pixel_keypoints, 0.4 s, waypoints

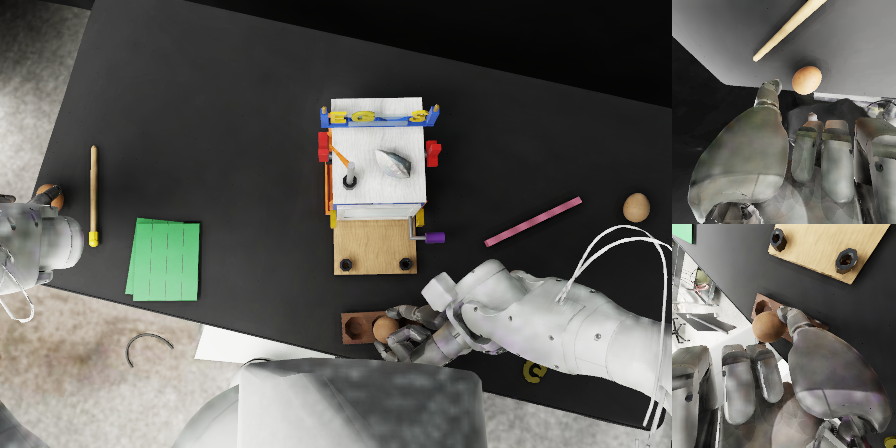R 85 175 934, -73 -21 65, 39 -91 14, 38, tips -48 -72 199, -47 -121 200, -24 -78 96, -5 -82 91, 16 -87 80. L -522 -42 962, 3 -23 97, -98 20 8, 70, tips -54 56 200, -53 138 200, -25 77 99, -5 79 94, 14 83 85. Camera 1012, 0 -15 -99

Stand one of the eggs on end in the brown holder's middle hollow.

R610691508544672508554635506t500501500i500500500 L159486500178473500227456500t500500500i500499500
